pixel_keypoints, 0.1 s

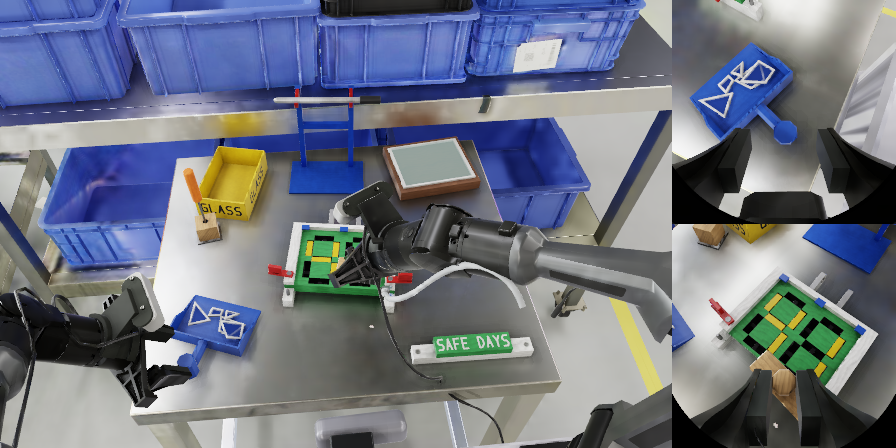R 36 47 783, -34 13 93, 82 -44 36, 18. L -222 180 744, 51 30 81, 48 68 -56, 56. Camera 736, -2 -67 -75

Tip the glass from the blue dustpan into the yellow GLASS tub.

R588541524543562523554552515 L268680500352734496334664501
